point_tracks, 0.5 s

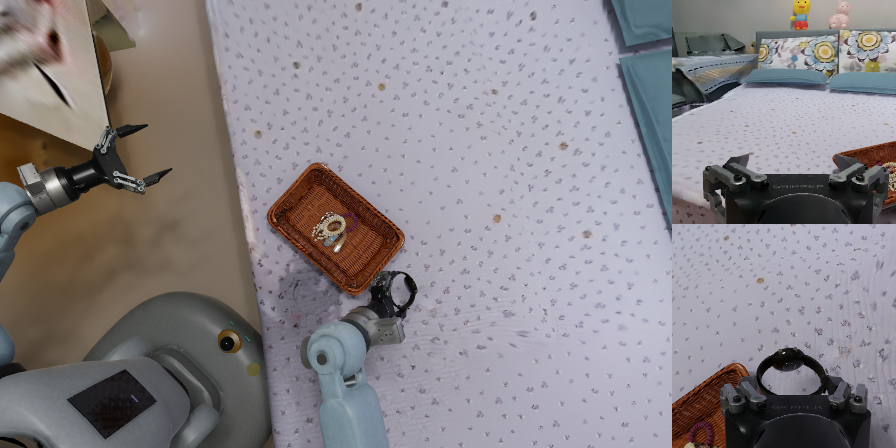R 144 144 1037, 48 -23 85, 26 96 12, 80. L -353 -156 948, 83 -44 35, 50 86 -11, 104. Camera 1166, 0 -13 -99
0: (379.5, 310.7, 0.936)
1: (395.8, 268.0, 1.031)
2: (406.8, 310.7, 1.043)
10: (100.6, 170.2, 0.905)
11: (174.7, 172.3, 0.941)
12: (146.3, 120.7, 0.955)

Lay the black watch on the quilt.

0: (378.4, 328.1, 0.997)
1: (400.3, 287.3, 1.083)
2: (417.6, 322.7, 1.080)
